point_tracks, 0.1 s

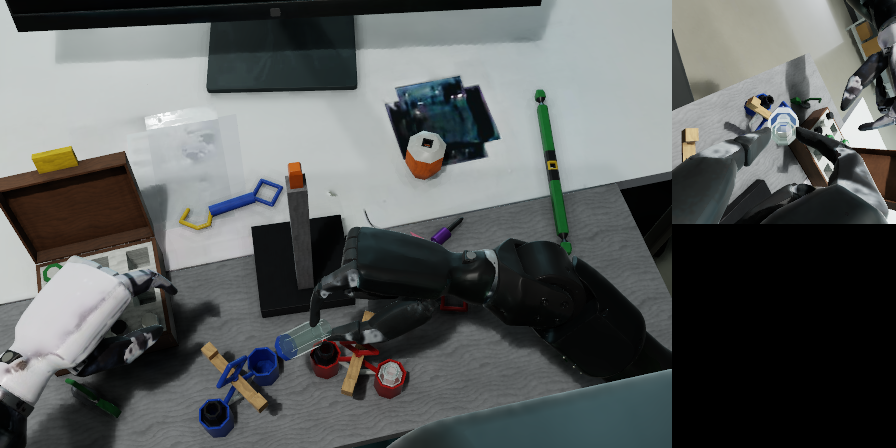R -13 102 707, -75 60 29, -66 -62 -43, 17, tips 3 91 172, 5 133 184, -7 91 119, -27 92 121, -46 95 119. L -175 88 733, 63 15 77, 33 -94 -8, 34, tips 14 101 164, 16 158 170, 22 103 108, 41 105 108, 58 110 104. Camera 868, 0 -48 -88
0: (418.6, 256.5, 0.672)
1: (335.0, 338.8, 0.715)
2: (309.6, 317.7, 0.699)
3: (0.003, 0.091, 0.172)
4: (0.005, 0.133, 0.184)
5: (-0.007, 0.091, 0.119)
6: (-0.027, 0.092, 0.121)
7: (-0.046, 0.095, 0.119)
10: (53.1, 303.0, 0.642)
11: (171.1, 286.3, 0.731)
12: (154.5, 335.8, 0.736)
13: (0.014, 0.101, 0.164)
14: (0.016, 0.158, 0.170)
15: (0.022, 0.103, 0.108)
16: (0.041, 0.105, 0.108)
17: (0.058, 0.110, 0.104)

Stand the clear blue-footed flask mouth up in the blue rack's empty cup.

0: (411.7, 273.2, 0.672)
1: (349.9, 353.6, 0.735)
2: (328.1, 345.3, 0.724)
10: (56.4, 285.5, 0.661)
11: (153.8, 289.1, 0.766)
12: (130.9, 332.9, 0.762)
14: (0.016, 0.159, 0.170)
